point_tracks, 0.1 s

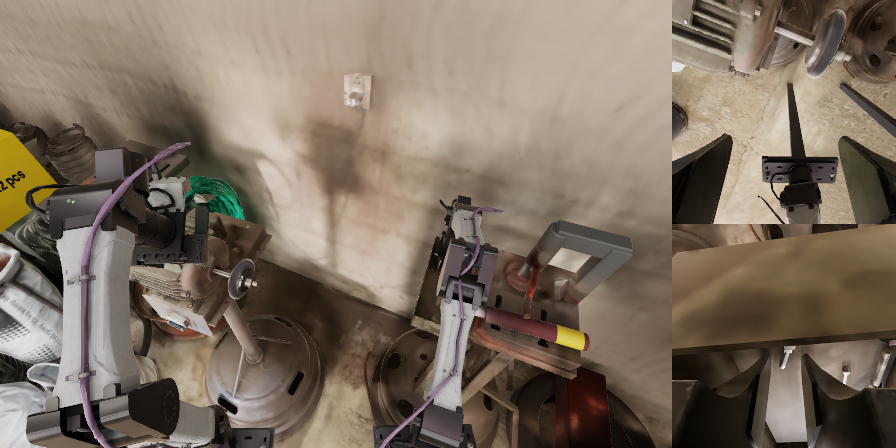R 340 142 1049, 9 57 81, 85 38 -36, 25. L -292 69 628, 2 22 97, 100 -3 -1, 87. Camera 1823, -2 -65 -76
0: (449.7, 249.4, 0.952)
1: (435.6, 265.6, 1.058)
2: (449.3, 271.6, 1.041)
10: (146.9, 251.5, 0.511)
11: (211.2, 259.5, 0.627)
12: (155.7, 261.0, 0.629)

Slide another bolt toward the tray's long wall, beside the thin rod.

0: (449.1, 250.0, 0.957)
1: (435.5, 265.8, 1.063)
2: (448.4, 271.5, 1.047)
10: (146.9, 251.4, 0.511)
11: (211.2, 259.5, 0.627)
12: (155.7, 261.0, 0.629)
